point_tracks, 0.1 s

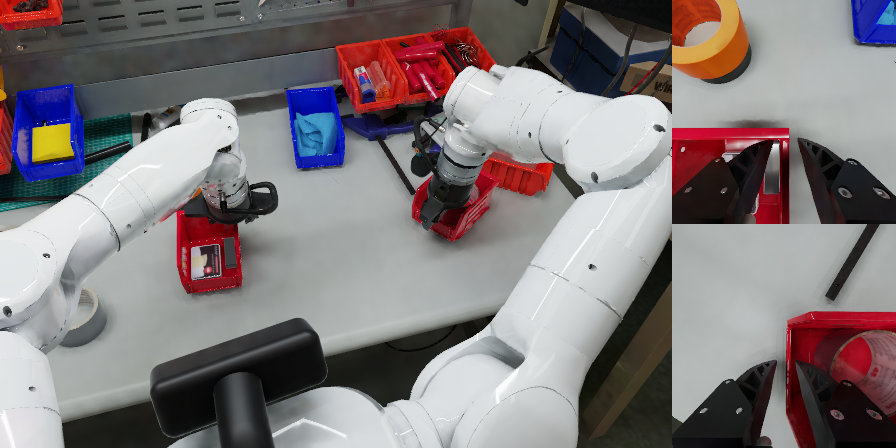R 177 -3 1083, -11 60 80, 66 -56 51, 21. L -177 2 1062, -6 38 92, 99 -13 11, 28. Camera 828, 0 -68 -74
0: (449.7, 179.6, 0.988)
1: (426.1, 228.6, 1.073)
2: (438.8, 216.2, 1.094)
10: (230.4, 197.2, 0.951)
11: (251.0, 223.5, 1.064)
12: (224.1, 227.0, 1.059)

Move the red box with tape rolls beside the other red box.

0: (450.2, 180.7, 0.990)
1: (427.1, 229.6, 1.076)
2: (439.6, 217.5, 1.096)
10: (230.5, 200.4, 0.957)
11: (250.8, 226.6, 1.070)
12: (224.1, 229.9, 1.065)
